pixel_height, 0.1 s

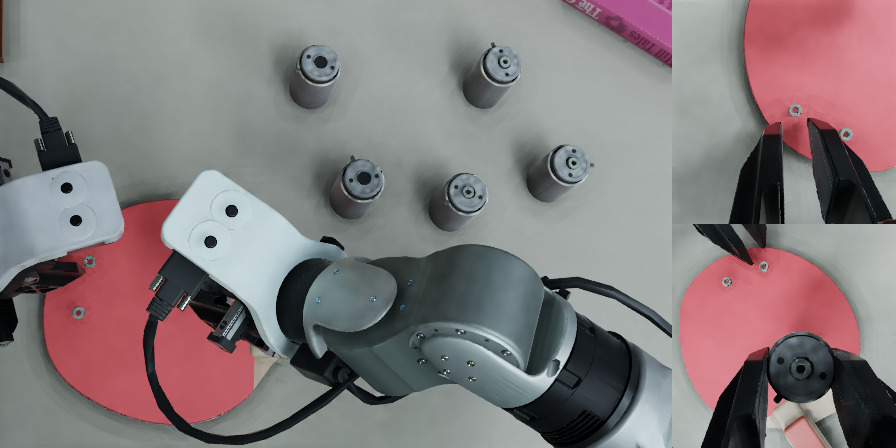R 30 652 132, -49 82 30, 52 0 85, 31. L -61 700 150, 48 87 15, 30 -1 -95, 13. Camera 733, 16 96 25, 99 -16 0

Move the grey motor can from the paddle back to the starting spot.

R248239106500510501497 L073260033500500500499
